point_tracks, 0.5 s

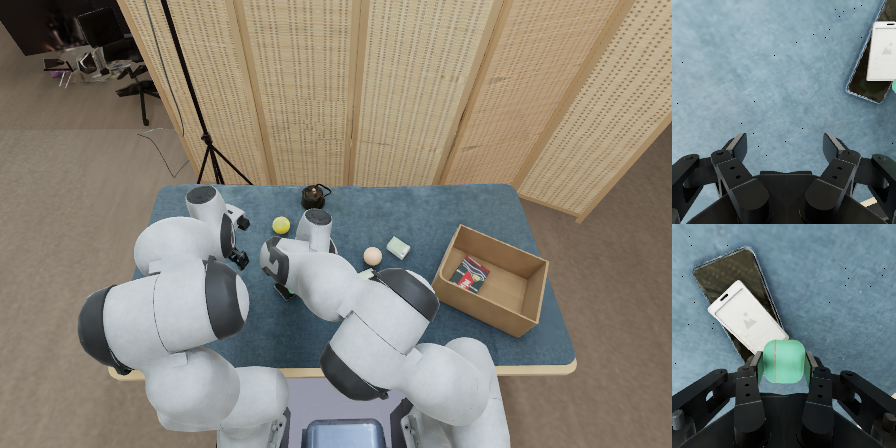R -122 186 1217, -24 63 74, 39 76 -52, 41. L -323 114 1175, -2 56 83, 88 40 -25, 78. Camera 1189, 2 -56 -83
0: (304.1, 261.8, 1.128)
1: (294.2, 274.8, 1.232)
2: (300.7, 290.9, 1.201)
10: (221.5, 240.5, 1.076)
11: (243.6, 268.0, 1.163)
12: (217.7, 254.4, 1.187)

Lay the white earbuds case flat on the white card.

0: (307.0, 251.4, 1.163)
1: (298.6, 270.0, 1.256)
2: (301.0, 275.3, 1.246)
10: (221.5, 240.4, 1.076)
11: (243.6, 268.0, 1.162)
12: (217.7, 254.4, 1.187)
